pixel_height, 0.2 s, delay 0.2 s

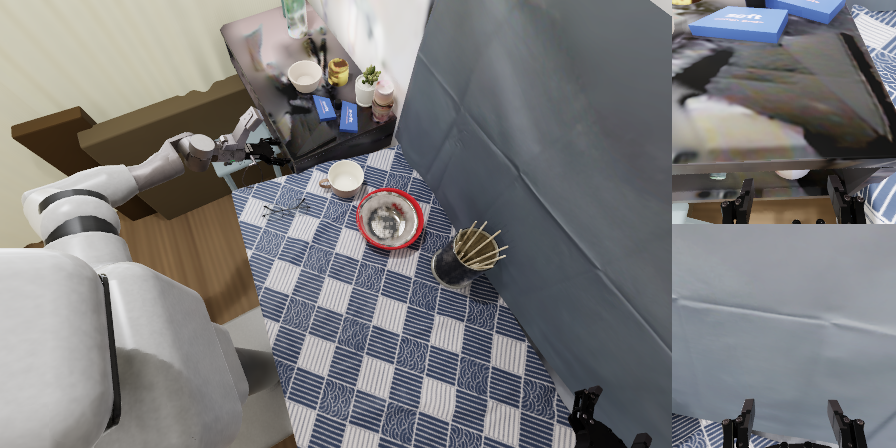R 423 550 -76, 78 31 55, 59 -7 -80, 69. L -173 831 612, 74 54 39, 47 0 -88, 70. Camera 849, 0 92 40, 100 0 0

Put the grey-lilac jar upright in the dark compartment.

R617416299500500500501 L270152036500500500501
